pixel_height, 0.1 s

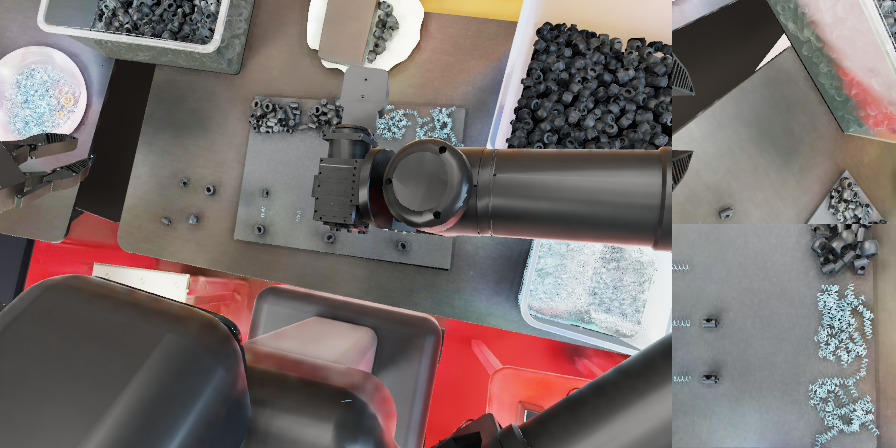R -68 738 111, 1 100 6, 99 0 -13, 90. L -522 739 188, 49 77 41, 64 0 -77, 36. Camera 850, -16 98 10, 99 16 0

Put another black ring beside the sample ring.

R374196125501500500505 L082156110498503503495
